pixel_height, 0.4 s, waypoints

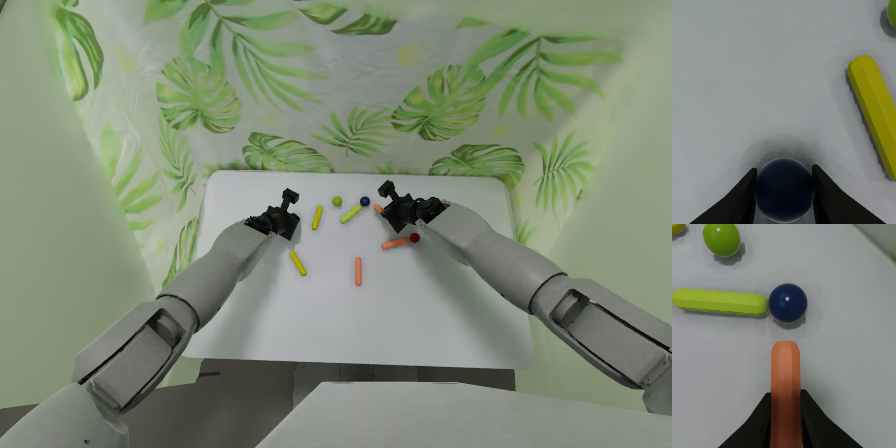R 142 928 429, -45 80 40, 69 2 73, 18. L -148 965 427, 31 79 53, 86 0 -51, 34. Base. Head 0 66. Camera 984, -1 92 39, 100 1 0

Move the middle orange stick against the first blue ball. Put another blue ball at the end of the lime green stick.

R391210039501482498493 L292218019500500500492
